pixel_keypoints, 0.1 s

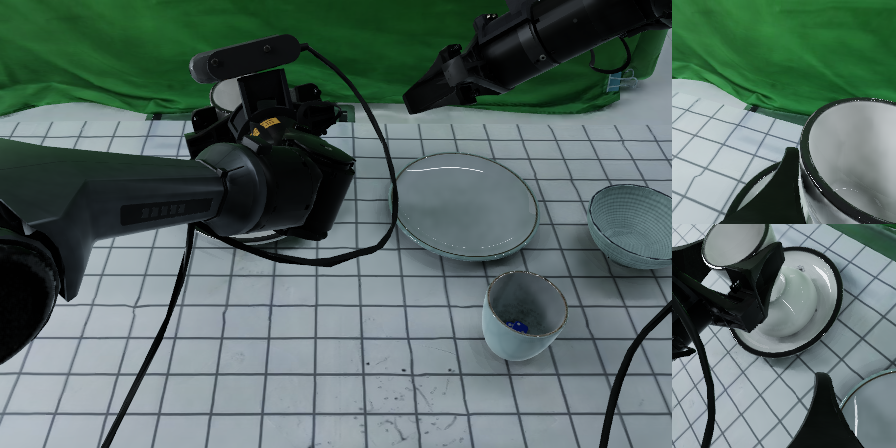R 94 -129 568, -68 27 68, 61 -29 73, 44. L -93 -124 603, -33 -43 84, 93 -27 23, 75. Camera 505, 1 -67 -74

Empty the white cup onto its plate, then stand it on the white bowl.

R731240471615357504645334488 L444397514441334504392351520
